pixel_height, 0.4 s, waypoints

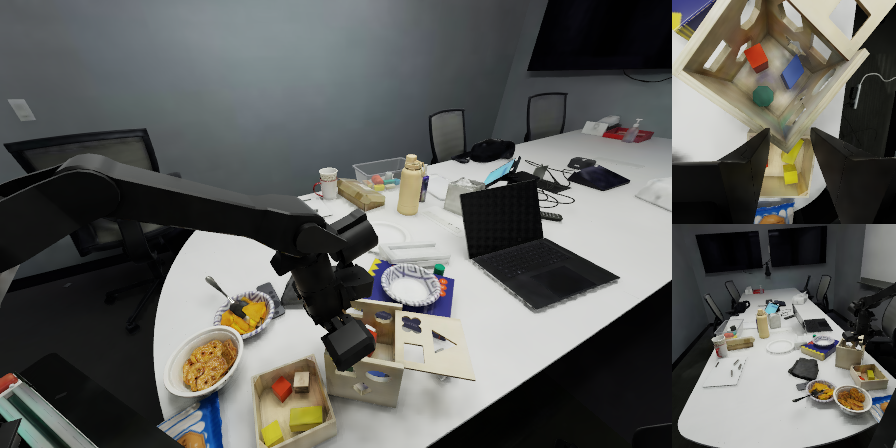R -9 399 273, 21 98 1, 46 -9 -88, 37. Camera 567, -1 52 85, 100 3 0

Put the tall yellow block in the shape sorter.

R298383136499546486501
